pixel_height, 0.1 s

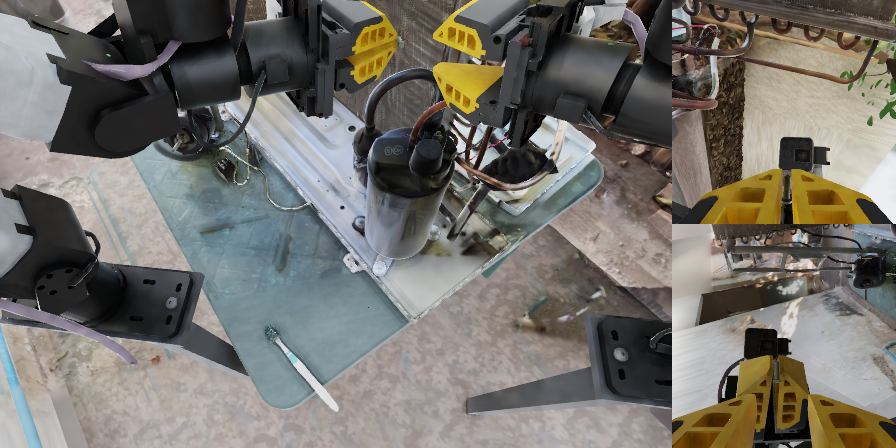R 82 251 290, -75 25 62, 8 95 -29, 26. L 26 257 318, 89 22 41, 11 -95 29, 3. Camera 722, -6 89 45, 100 7 0

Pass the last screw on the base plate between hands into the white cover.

R443050475497505506501 L382049461497496498498
